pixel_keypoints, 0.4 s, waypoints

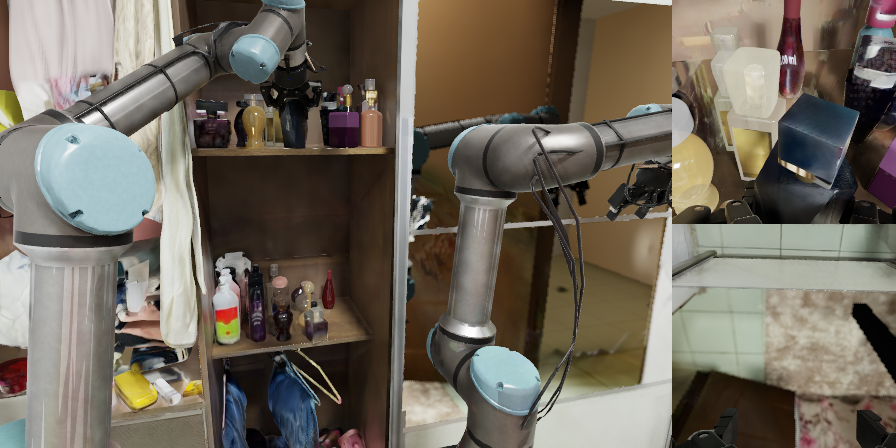R 742 -16 1036, -11 75 65, -97 7 -24, 88. L -104 -271 990, -3 46 89, 100 -1 3, 58. Camera 634, 0 -97 -22

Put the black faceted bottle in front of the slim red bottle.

R814434500802489500769493500 L441218387464287393447288404
